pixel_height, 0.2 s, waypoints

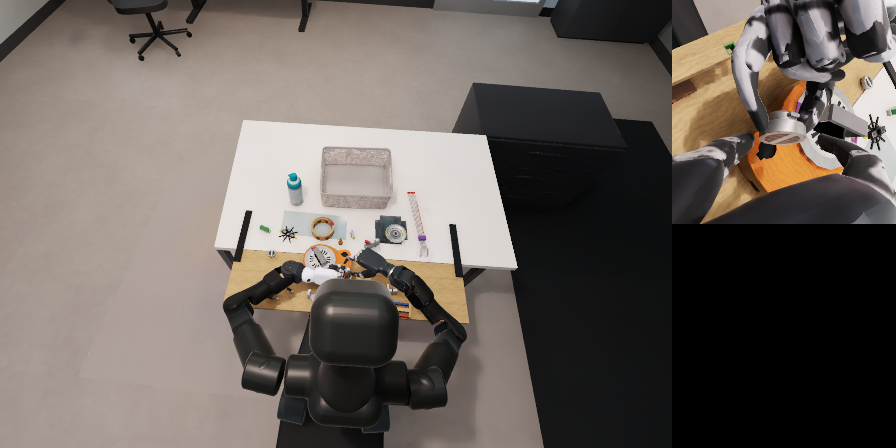R 72 1146 493, -71 70 -7, -59 -54 60, 45, tips -17 87 169, -16 153 178, -33 104 137, -39 104 115, -53 104 115. L 61 1148 483, 70 47 54, 67 -17 -72, 28, tips 42 109 147, 42 163 146, 50 116 106, 63 116 91, 86 113 82. Camera 1286, 2 86 52, 100 -2 0

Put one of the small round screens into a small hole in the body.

R349269138500500500499t500500500 L346271139500500500490t500500500
